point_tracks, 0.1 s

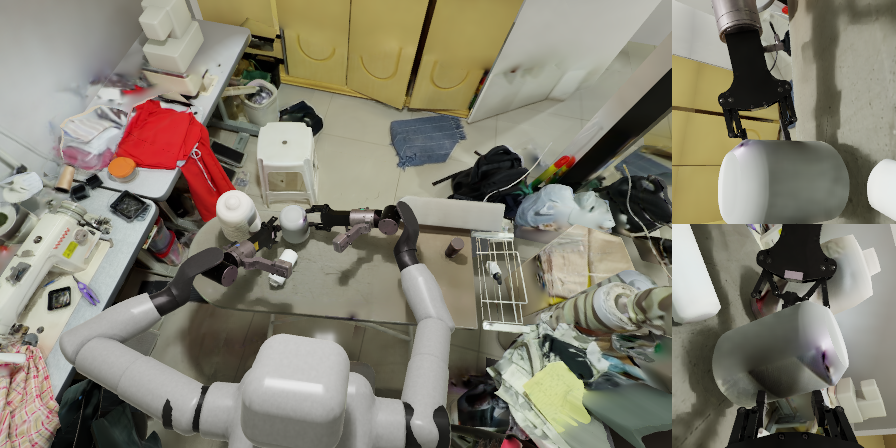R -79 -20 1174, -95 -2 32, -17 -82 -55, 43. L -182 13 1155, 50 -42 76, -6 86 51, 0. Camera 1144, 2 -45 -89
0: (347.3, 218.5, 1.135)
1: (313.4, 225.9, 1.192)
2: (309.3, 209.5, 1.157)
10: (252.3, 245.8, 1.063)
11: (278.0, 230.9, 1.160)
12: (277.9, 225.4, 1.150)

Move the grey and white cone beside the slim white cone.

0: (343.0, 221.1, 1.144)
1: (309.0, 229.2, 1.197)
2: (304.7, 213.1, 1.161)
10: (256.9, 248.2, 1.071)
11: (282.8, 233.4, 1.166)
12: (282.7, 228.0, 1.156)
